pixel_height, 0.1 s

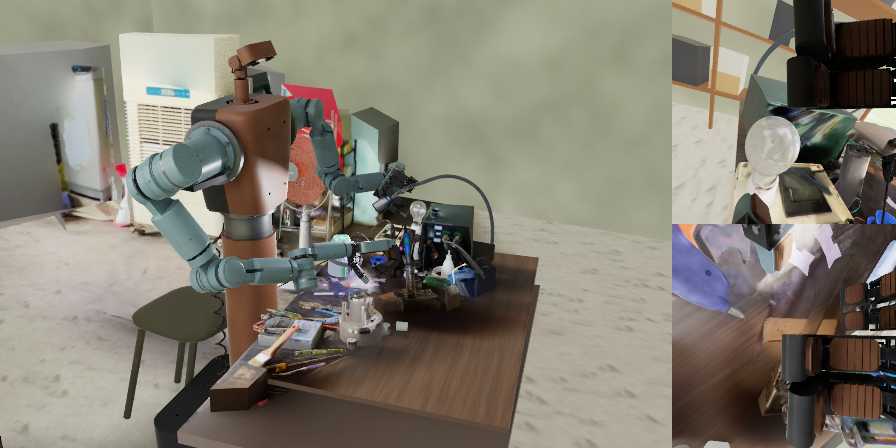R 126 808 1758, 11 97 -21, -99 9 -10, 69, tips -75 -65 114, -90 -145 119, -67 -158 116, -14 -82 62, 5 -92 53. L 233 698 2079, 76 60 -25, 1 -40 -92, 147, tips -81 47 121, -118 210 87, -92 222 82, -12 82 61, 8 92 53. Camera 842, 0 34 94, 100 0 0

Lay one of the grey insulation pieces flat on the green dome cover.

R379278029502509501503t500500500i500501500m500501500r500500500l500500500 L407206145500500500500
